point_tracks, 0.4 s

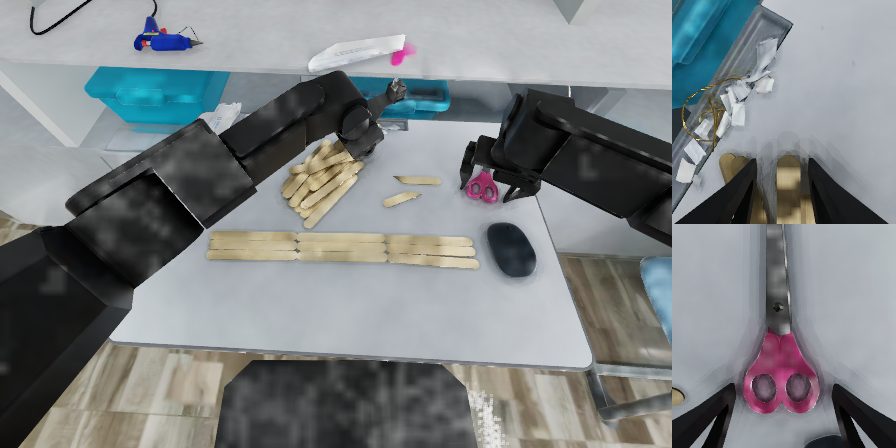R 278 -64 557, 0 51 86, 92 33 -20, 76. L 55 -164 609, 28 12 95, 52 81 -26, 40. Base. Camera 461, 0 -50 -86
0: (518.8, 141.7, 0.454)
1: (459.3, 182.1, 0.567)
2: (511.9, 198.1, 0.548)
10: (348.9, 116.2, 0.495)
11: (371.0, 154.7, 0.602)
12: (355.0, 133.0, 0.617)
base: (0.000, 0.000, 0.000)

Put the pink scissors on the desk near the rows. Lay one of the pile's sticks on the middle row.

0: (518.9, 140.6, 0.455)
1: (469.3, 184.2, 0.563)
2: (499.7, 194.0, 0.552)
10: (349.8, 117.6, 0.496)
11: (367.7, 150.6, 0.606)
12: (359.8, 139.7, 0.614)
